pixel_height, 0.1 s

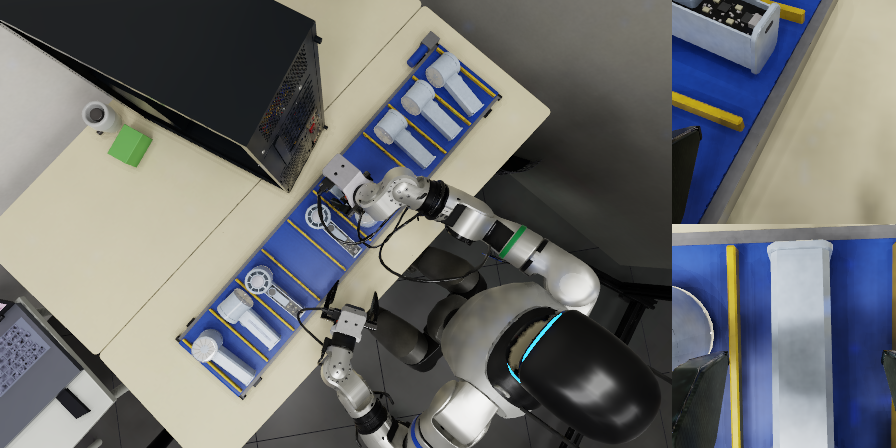R 17 780 117, -36 90 24, 66 6 75, 58. L 44 799 -103, 25 49 84, 96 1 -29, 82. Camera 867, 0 100 6, 100 0 0

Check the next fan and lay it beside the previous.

R344191082500499499501 L356291068500500500501
